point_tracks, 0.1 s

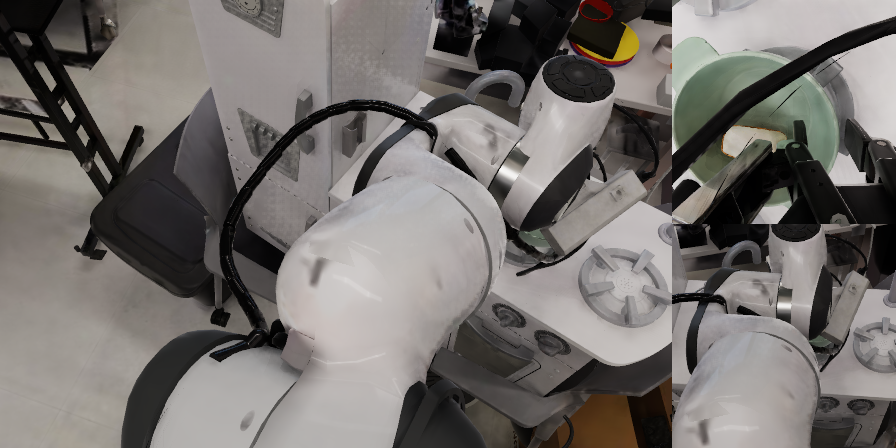R 283 3 847, 13 43 89, -82 55 -15, 34. Camera 1064, 0 -51 -86
0: (536.0, 187.3, 0.740)
1: (534.0, 216.2, 0.851)
2: (507.0, 235.7, 0.843)

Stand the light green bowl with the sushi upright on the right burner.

0: (536.3, 187.4, 0.740)
1: (533.3, 216.9, 0.851)
2: (508.0, 235.1, 0.843)
